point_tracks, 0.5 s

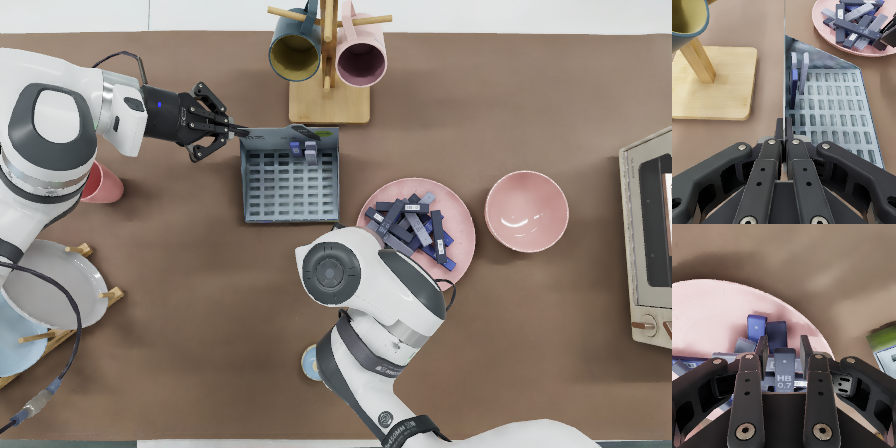R 68 40 814, 22 -3 98, -83 -52 17, 32. L -161 -156 745, 77 6 63, 2 99 -12, 3. Camera 854, 0 -12 -99
0: (362.4, 251.1, 0.697)
1: (384.9, 253.0, 0.810)
2: (361.1, 238.1, 0.819)
10: (168.4, 116.1, 0.669)
11: (240.3, 138.2, 0.744)
12: (240.4, 124.9, 0.746)

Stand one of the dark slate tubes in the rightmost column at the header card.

0: (361.6, 249.9, 0.695)
1: (384.7, 251.4, 0.807)
2: (361.2, 236.6, 0.816)
10: (168.5, 117.2, 0.674)
11: (239.6, 138.9, 0.750)
12: (239.7, 127.4, 0.752)
